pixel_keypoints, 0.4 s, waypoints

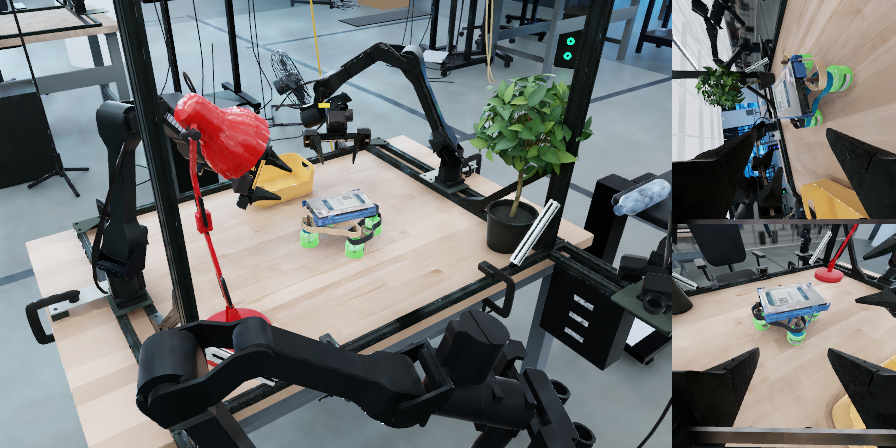R 5 -174 1511, 4 90 -43, -100 3 -4, 78. L -133 -100 1370, 93 33 17, -37 78 50, 79. Camera 784, -1 -85 -53

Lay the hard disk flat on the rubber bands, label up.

done
